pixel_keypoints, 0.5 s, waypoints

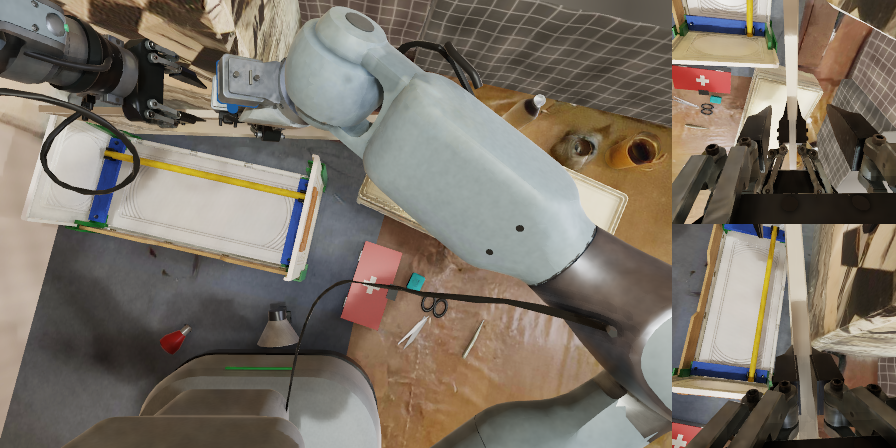R -138 -171 601, -47 -12 88, 3 -99 -11, 9. L -193 -171 530, 34 -5 94, 5 -100 -7, 45. Camera 1137, -2 -9 -100

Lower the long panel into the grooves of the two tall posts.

R430309483408340487409321489 L296277507367283507364347508
